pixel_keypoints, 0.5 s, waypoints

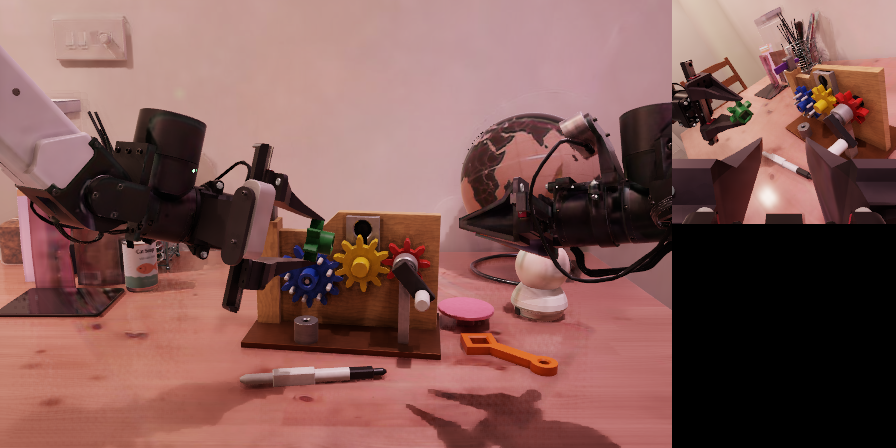R 146 4 628, -79 9 60, 61 21 77, 37. L -29 17 659, 80 18 58, 20 -98 3, 45. Camera 350, 0 -97 -23

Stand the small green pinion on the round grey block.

R841437386716495481766505442 L401499535468572553456590555
